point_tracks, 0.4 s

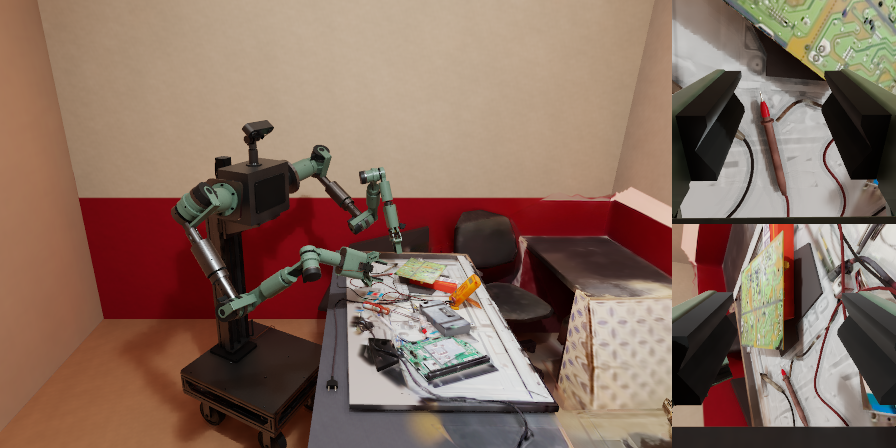R 167 174 1607, 78 25 58, -25 97 -8, 50. L 262 111 1866, 21 98 3, 5 2 -100, 39. Base. Head 0 40. Camera 874, 0 -94 -34
0: (357.2, 265.1, 1.537)
1: (384.1, 262.2, 1.610)
2: (379.5, 280.9, 1.604)
10: (392.1, 222.5, 1.863)
11: (399.2, 250.7, 1.837)
12: (396.5, 249.6, 1.896)
base: (0.000, 0.000, 0.000)
head: (0.000, 0.697)

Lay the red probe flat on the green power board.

0: (357.2, 265.1, 1.537)
1: (384.2, 261.9, 1.610)
2: (379.5, 281.1, 1.604)
10: (386.5, 224.2, 1.842)
11: (394.1, 252.9, 1.827)
12: (390.8, 250.5, 1.887)
